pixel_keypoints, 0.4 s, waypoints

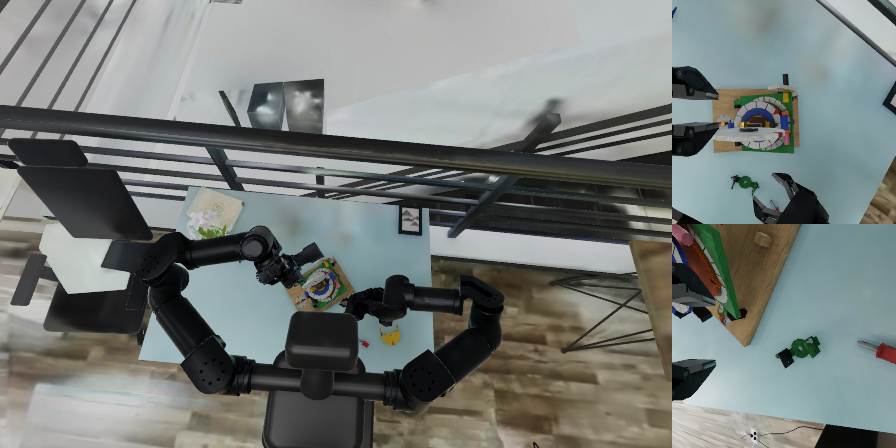R 18 334 1211, -56 37 74, -29 75 -60, 51. L -126 172 1080, 21 22 95, 48 82 -30, 23. Camera 1427, 2 -37 -93

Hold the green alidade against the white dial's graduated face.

R503648535499638544499669552 L450571500466586498458565501
